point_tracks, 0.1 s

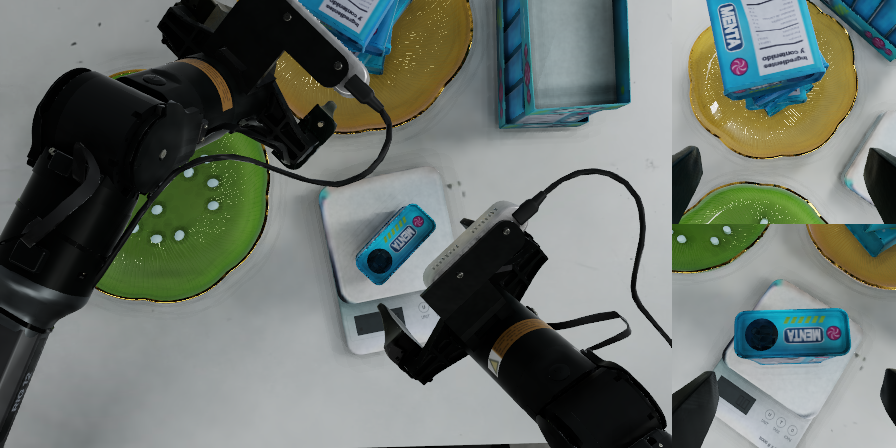R 86 43 655, -38 -38 84, 70 -72 -1, 100. L -47 -128 604, 35 -34 87, 70 71 -1, 99. Camera 805, -2 0 -100
0: (508.7, 341.4, 0.553)
1: (384.9, 319.7, 0.655)
2: (478.3, 224.3, 0.654)
10: (205.4, 95.5, 0.499)
11: (329.3, 119.6, 0.603)
12: (228.4, 18.2, 0.604)

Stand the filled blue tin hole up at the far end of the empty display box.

0: (501.6, 335.9, 0.565)
1: (376.3, 312.8, 0.662)
2: (467.5, 217.4, 0.661)
10: (205.3, 95.5, 0.499)
11: (329.8, 119.9, 0.603)
12: (227.8, 17.5, 0.604)
